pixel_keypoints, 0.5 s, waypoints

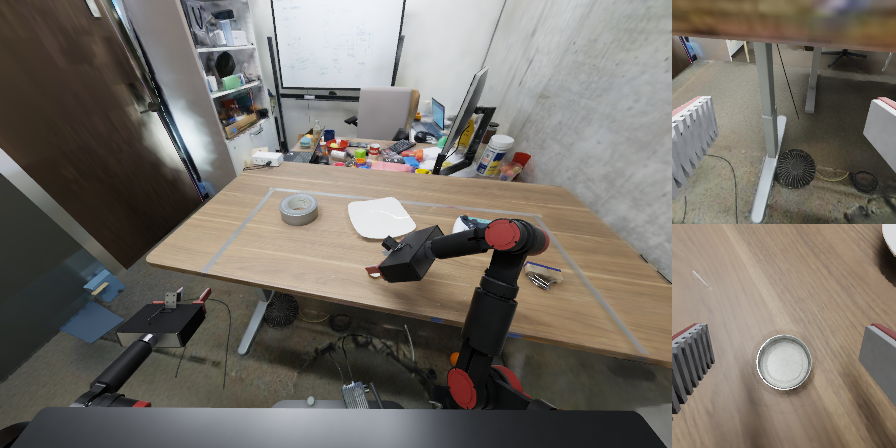R 114 97 577, -50 27 82, 65 -50 56, 70. L -405 196 621, 0 -35 94, 100 1 0, 70. Base. Camera 514, -1 -75 -66

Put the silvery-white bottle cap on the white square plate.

R573559554531581551548553539 L328652500 B500500500
